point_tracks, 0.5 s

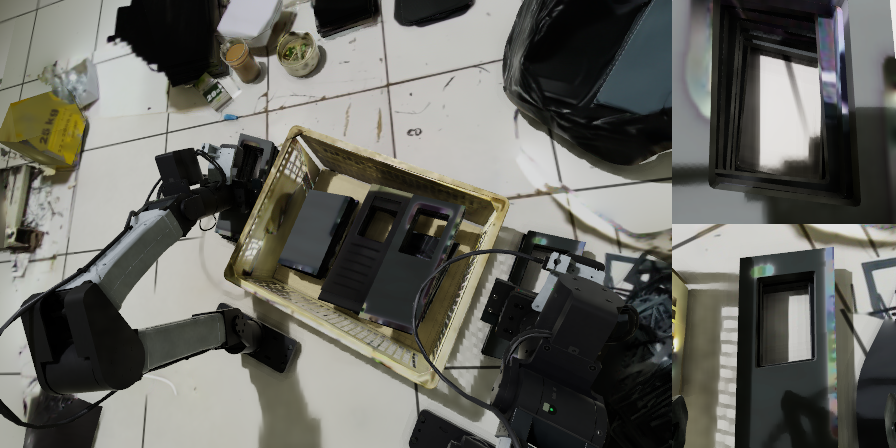R 296 111 543, 44 -24 86, 88 32 -36, 97. L -196 -82 841, 35 -28 89, 93 11 -34, 97. Camera 756, -29 -23 -93
0: (546.3, 345.0, 0.440)
1: (500.9, 286.4, 0.565)
2: (589.0, 318.6, 0.522)
10: (212.4, 198.9, 0.734)
11: (270.6, 188.9, 0.821)
12: (225.2, 184.7, 0.861)

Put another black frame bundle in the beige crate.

0: (546.4, 344.8, 0.440)
1: (500.6, 286.2, 0.565)
2: (589.4, 318.6, 0.522)
10: (207.5, 193.9, 0.723)
11: (256.0, 181.6, 0.818)
12: (231.1, 179.5, 0.839)
